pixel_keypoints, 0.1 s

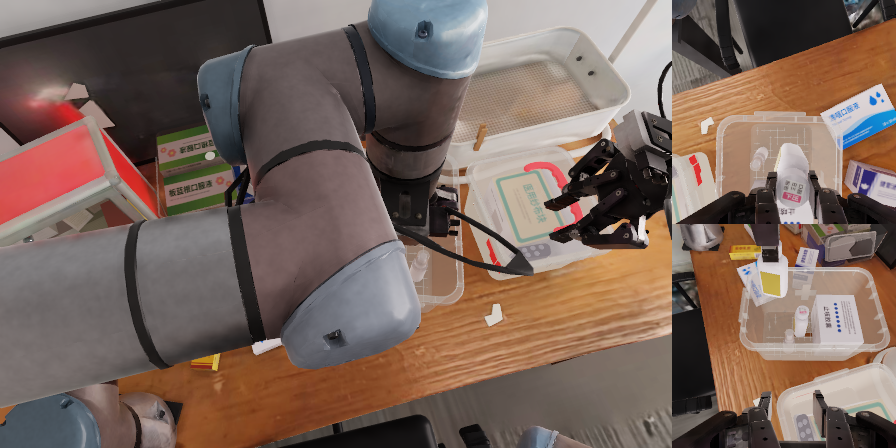R 294 -6 523, -37 39 84, 10 -89 45, 41. L 76 5 530, 6 45 89, -99 -6 9, 30. Camera 747, -5 -45 -89

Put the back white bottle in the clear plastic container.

R817427500726527498719462502 L562458572548522555561523561
